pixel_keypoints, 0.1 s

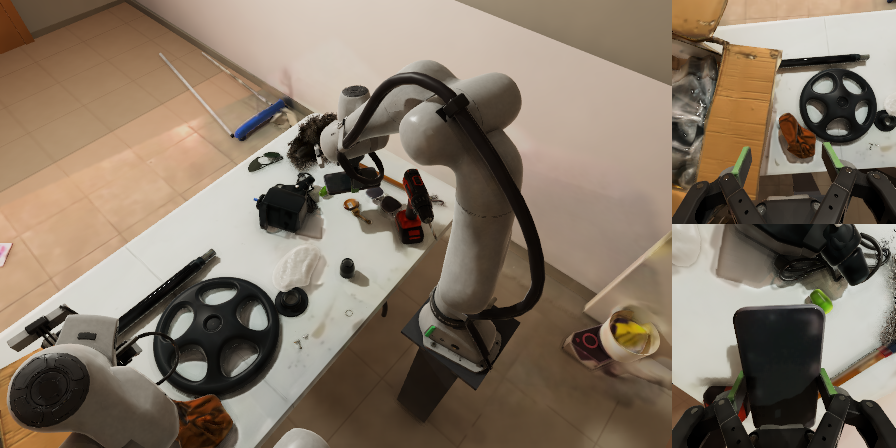R 49 -136 1362, 0 61 79, -22 -77 59, 87. L -399 262 715, -36 30 88, 66 -59 47, 90. Camera 1125, 0 -60 -80

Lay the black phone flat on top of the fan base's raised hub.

R509405486512459493505433481
